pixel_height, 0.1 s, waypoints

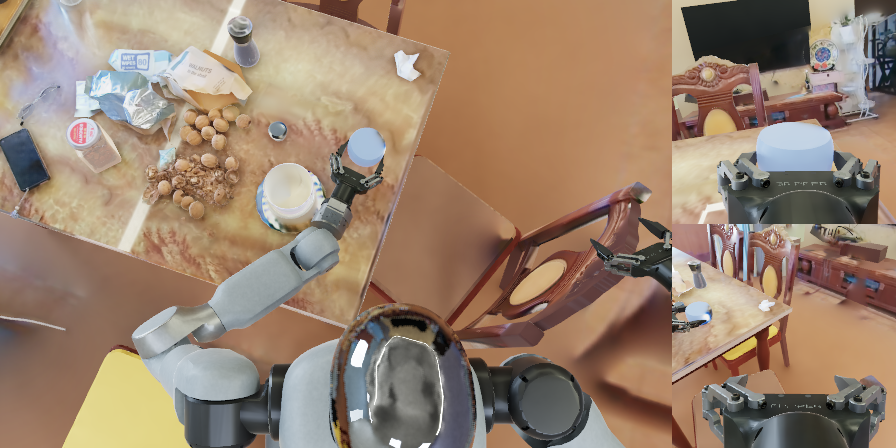R 521 1037 325, -31 58 76, 92 -1 39, 102. L 67 1239 589, 39 18 90, 90 13 -41, 87. Camera 1337, 0 95 31, 100 0 0

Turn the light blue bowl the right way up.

L366147098515515539459
